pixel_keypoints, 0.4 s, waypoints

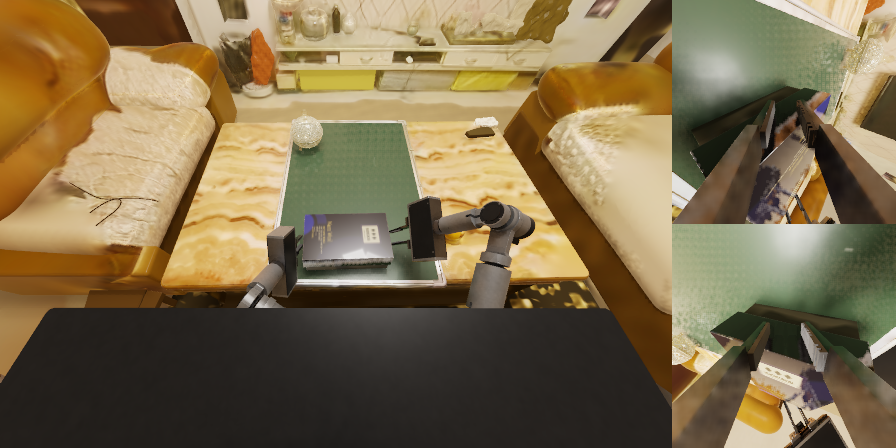R 180 43 720, -43 20 88, 2 98 -22, 32. L -112 55 707, 16 -28 95, 0 -96 -29, 23. Base. Camera 696, 1 -53 -84

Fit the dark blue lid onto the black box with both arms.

R583514524555514519556534522 L451554526465523524465537520 B500500500
